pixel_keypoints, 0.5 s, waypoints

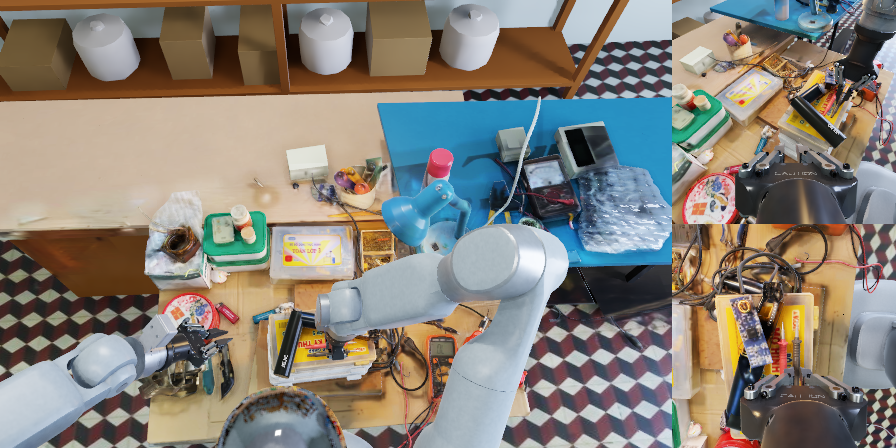R -15 297 1180, -14 50 85, 10 86 -49, 10. L -233 240 1088, 50 3 87, 61 69 -38, 18. Camera 1363, 1 -49 -87

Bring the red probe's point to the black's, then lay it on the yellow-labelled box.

R501667499493677502494705496 L349682500395676501388659499
